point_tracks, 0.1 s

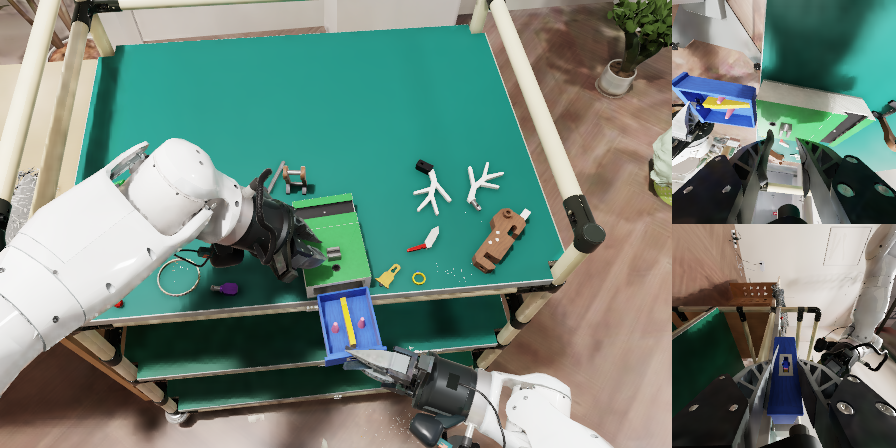R 22 186 733, -94 -29 17, 0 -51 -86, 28. L -25 31 748, 61 26 75, -34 -77 54, 29. Camera 746, 1 -51 -86
0: (436.5, 387.1, 0.713)
1: (351.6, 362.9, 0.754)
2: (352.6, 352.7, 0.712)
10: (256.7, 224.3, 0.659)
11: (312.8, 232.7, 0.762)
12: (324.0, 259.9, 0.735)

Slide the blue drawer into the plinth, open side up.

0: (436.6, 387.7, 0.713)
1: (351.9, 360.5, 0.742)
2: (352.4, 356.2, 0.724)
10: (261.2, 221.8, 0.664)
11: (315.5, 232.1, 0.767)
12: (324.3, 260.9, 0.742)
